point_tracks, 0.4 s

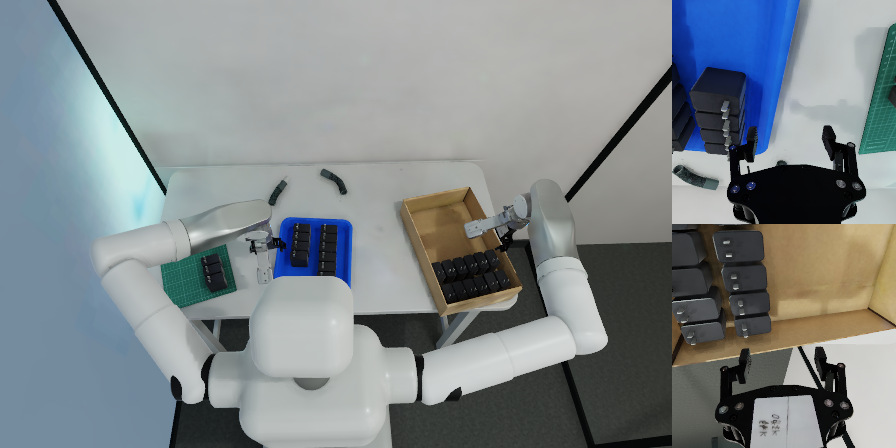R 478 35 1217, -2 34 94, -23 -92 33, 68. L -208 79 1255, -2 36 93, -99 11 -7, 69. Camera 1218, 0 -53 -85
0: (512.5, 221.9, 1.104)
1: (500.6, 249.5, 1.203)
2: (490.0, 222.2, 1.232)
10: (263.2, 237.0, 1.143)
11: (254.2, 251.4, 1.252)
12: (283.2, 248.0, 1.258)

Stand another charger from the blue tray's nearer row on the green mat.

0: (512.5, 221.9, 1.104)
1: (500.7, 249.7, 1.203)
2: (490.0, 222.0, 1.232)
10: (281.2, 237.4, 1.146)
11: (271.0, 250.6, 1.257)
12: (299.9, 249.0, 1.260)
